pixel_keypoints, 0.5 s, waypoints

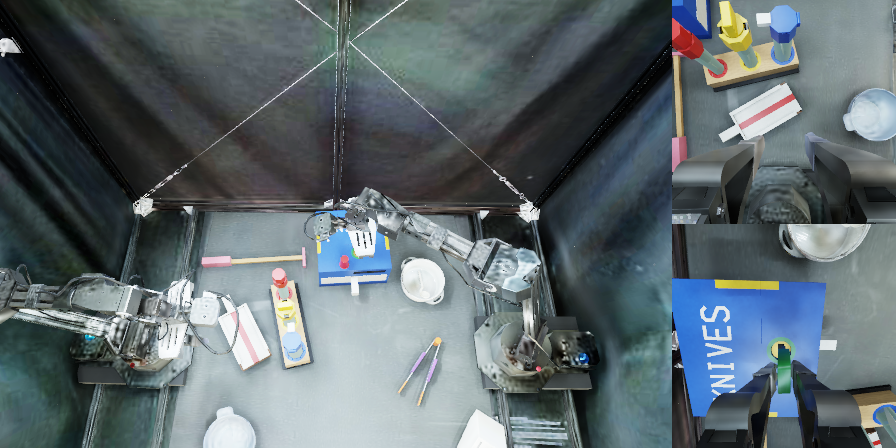R 65 51 1143, -1 46 89, 9 89 -45, 10. L -281 226 954, 39 42 82, -1 89 -45, 35. Camera 1228, 2 -44 -90

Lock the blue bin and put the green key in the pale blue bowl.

R540537406524566408527577411 L330637500368679498371637501
